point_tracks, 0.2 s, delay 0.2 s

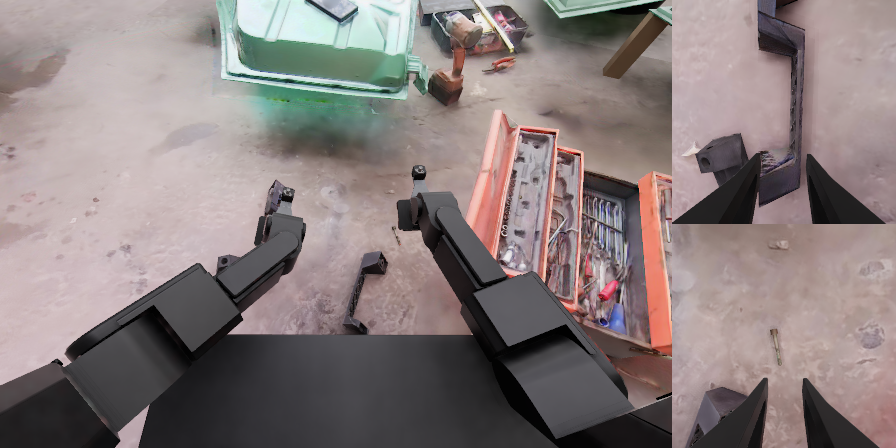R 185 -12 734, -1 12 99, 100 -4 1, 26. L -147 37 735, -29 15 95, 95 20 26, 36. Base. Camera 758, 0 -49 -87
0: (426.4, 211.4, 0.615)
1: (401.9, 219.6, 0.734)
2: (420.6, 218.9, 0.734)
10: (282.1, 232.7, 0.622)
11: (287.6, 240.9, 0.742)
12: (264.9, 236.7, 0.728)
base: (0.000, 0.000, 0.000)

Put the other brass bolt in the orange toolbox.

0: (415.8, 220.0, 0.647)
1: (393.9, 228.5, 0.765)
2: (412.3, 227.5, 0.765)
10: (283.6, 231.1, 0.622)
11: (289.0, 239.4, 0.743)
12: (266.3, 235.1, 0.729)
